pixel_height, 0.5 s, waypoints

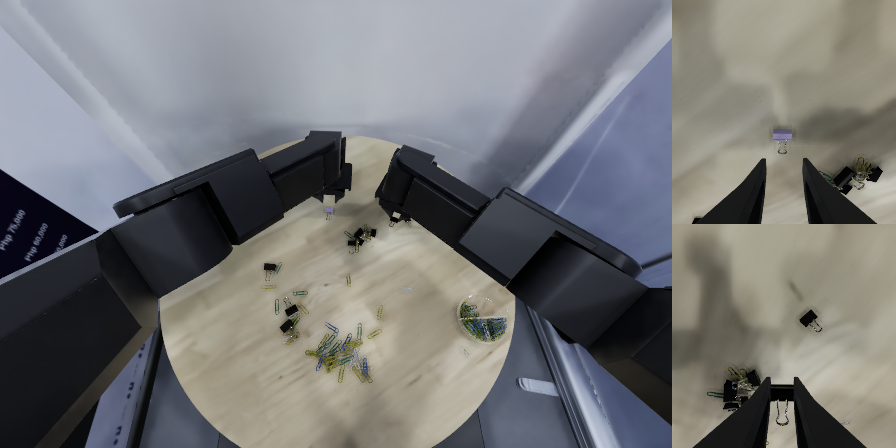R 131 584 346, -1 100 -1, 88 0 -47, 17. L -22 587 396, 0 100 0, 100 0 -6, 28. Base. Camera 645, -1 87 49, 100 1 0

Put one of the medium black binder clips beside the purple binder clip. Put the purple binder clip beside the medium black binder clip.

R390213063501488499486 L316210078502478503509
